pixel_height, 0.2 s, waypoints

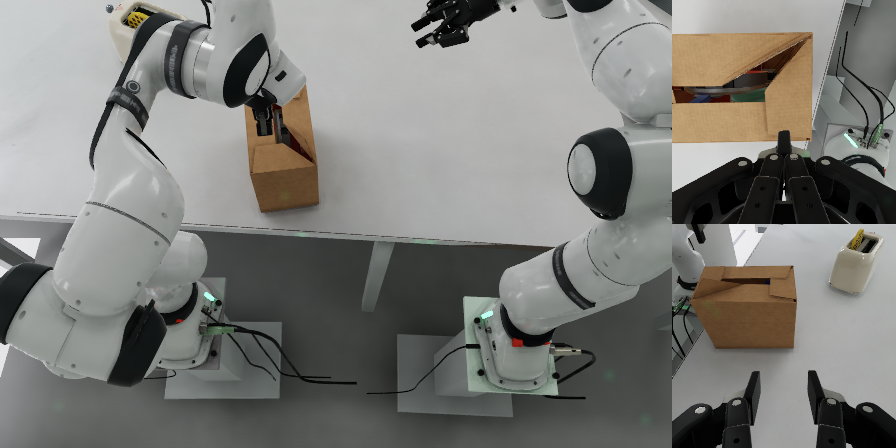R 185 812 801, -81 58 -12, -14 0 99, 42. L -127 840 578, 0 100 0, 13 0 -99, 0. Camera 1129, 1 91 41, 100 -1 0

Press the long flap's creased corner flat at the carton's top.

R420034317500500500501 L292125287500501500501
